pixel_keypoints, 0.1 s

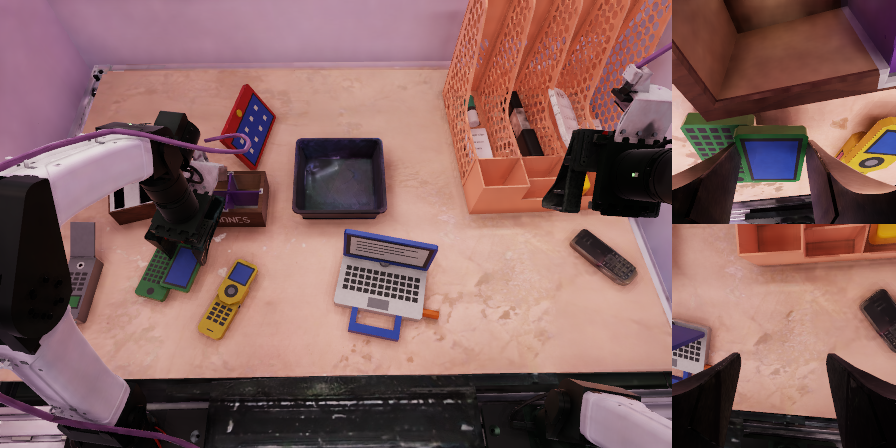R 333 -35 582, -11 -14 98, 99 6 12, 68. L -258 49 733, 0 49 87, 97 21 -11, 52. Camera 701, 0 -48 -88

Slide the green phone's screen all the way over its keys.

R810476500710460500765466499 L334481414367543428348542417
